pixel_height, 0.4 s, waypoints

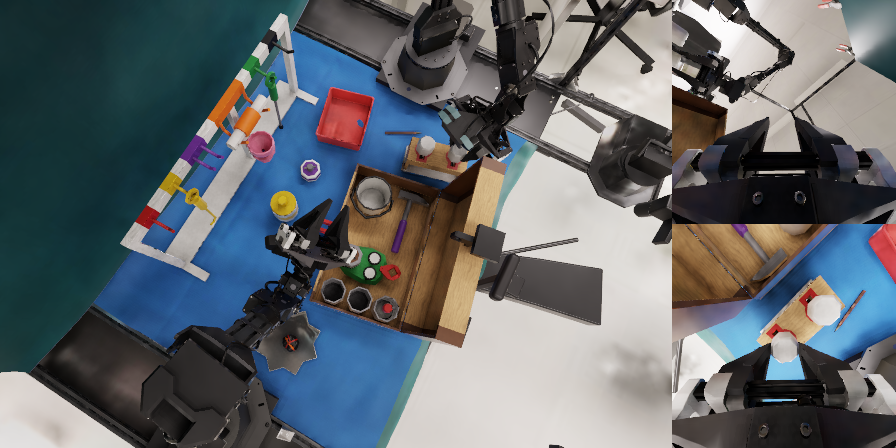R 277 793 376, -23 96 -13, -52 -1 86, 36. L 3 664 204, 44 -42 79, -77 -63 9, 35. Camera 891, 0 97 25, 100 0 0

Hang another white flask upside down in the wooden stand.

R459152091501499500487 L336208226500500500501
